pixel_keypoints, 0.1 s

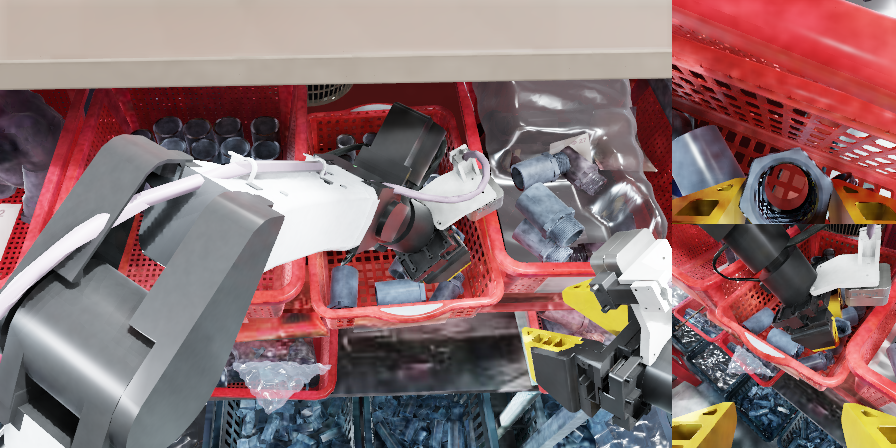R 186 80 469, -58 -26 77, 76 -52 40, 52. L 130 24 675, 57 23 79, 43 74 -52, 37. Camera 616, 0 -58 -82

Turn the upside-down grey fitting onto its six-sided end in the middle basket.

R864741500690674499742604502 L559489493618547497597503490
